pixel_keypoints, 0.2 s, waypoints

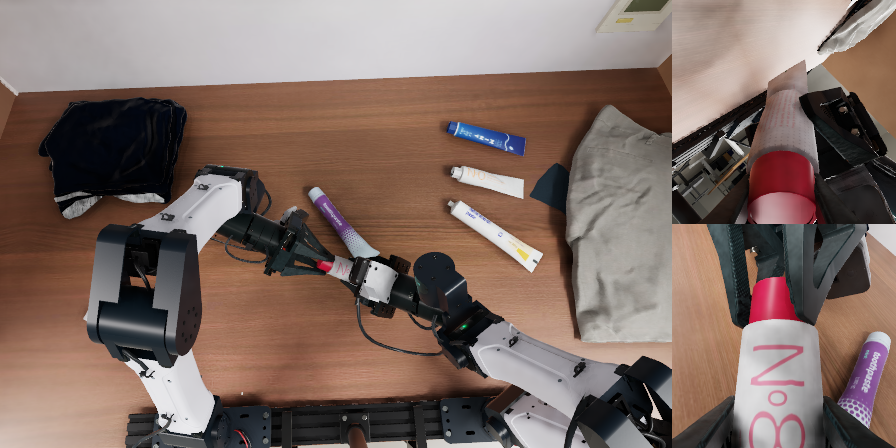R 28 86 713, -79 -24 56, 34 -94 8, 37. L -22 68 697, 88 42 22, 48 -76 -44, 28. Camera 796, -1 -36 -93

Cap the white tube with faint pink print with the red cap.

R576606500512587501519557499 L425515500492547504482569496
